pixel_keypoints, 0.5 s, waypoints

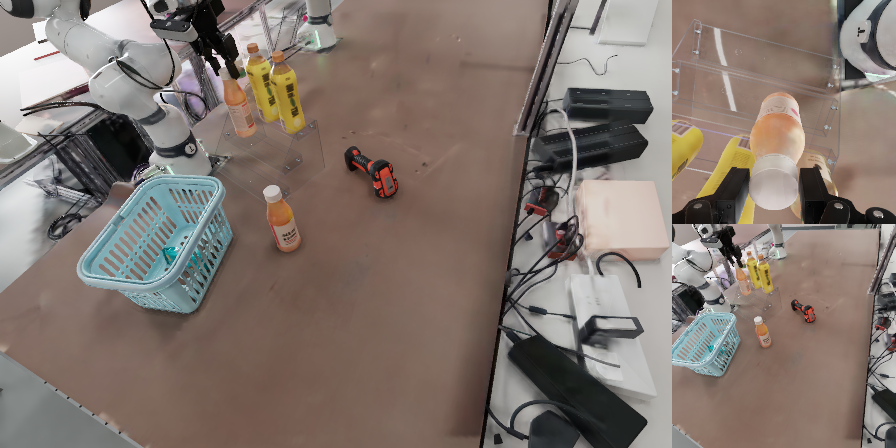R -297 -410 928, 18 52 84, -87 -30 38, 39. Camera 718, -11 -65 -75

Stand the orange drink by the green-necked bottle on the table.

R378240339405312365399311351
